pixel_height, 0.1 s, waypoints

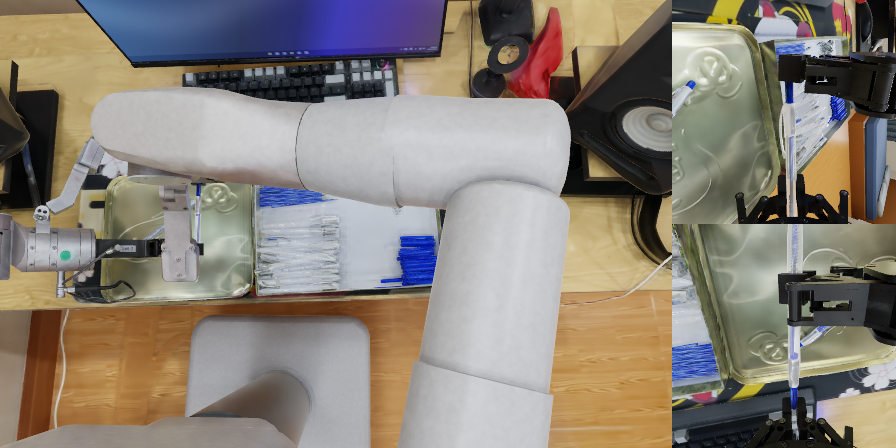R -217 665 231, -16 97 17, -99 -16 -3, 5. L -221 681 124, 82 56 10, 57 -82 -8, 8. Camera 768, -1 97 23, 100 1 0

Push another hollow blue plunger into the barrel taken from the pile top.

R200179103500500511495 L194251087500501500492
